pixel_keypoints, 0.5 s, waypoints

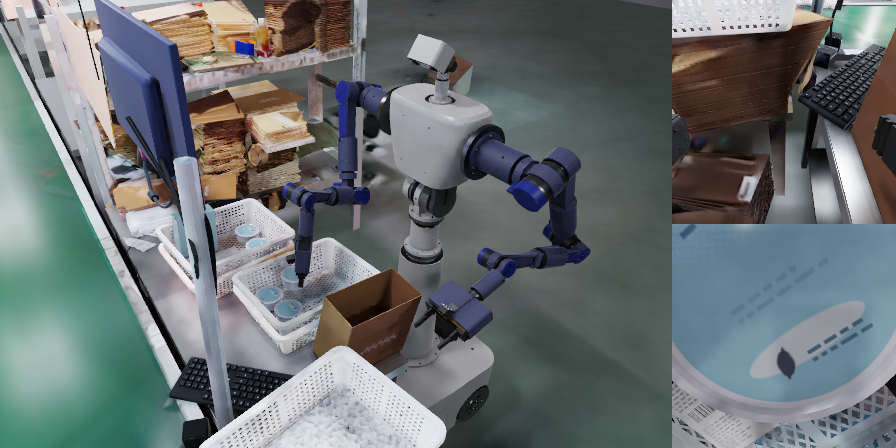R -112 171 1655, -10 85 51, 3 -51 86, 82. L 243 283 1287, -78 58 -22, -55 -48 69, 82. Camera 1188, 0 -83 -56

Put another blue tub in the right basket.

R463474475461533480460511472 L627620500580644500607681500
